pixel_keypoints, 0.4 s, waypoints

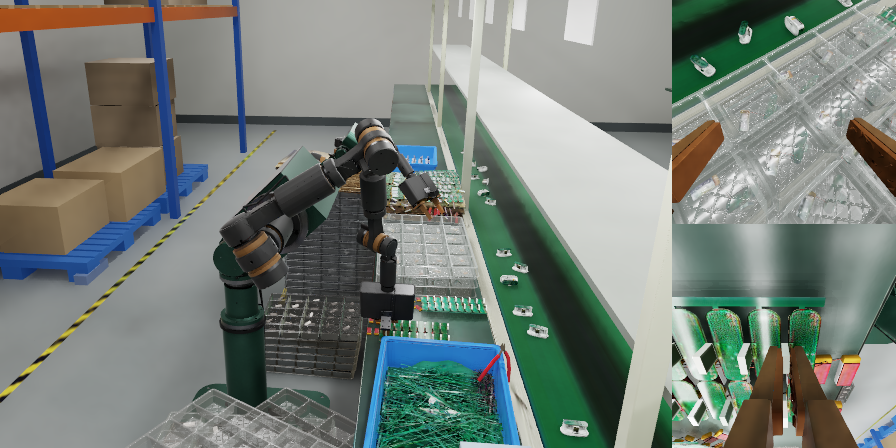R 137 292 1643, 2 84 54, -99 -5 11, 3. L 352 -39 2129, 53 83 -18, -66 26 -71, 72. Base. Camera 865, 0 -94 -34

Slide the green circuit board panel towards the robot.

R550608499552659500547659499 L580443500592488502604480498 B500500500
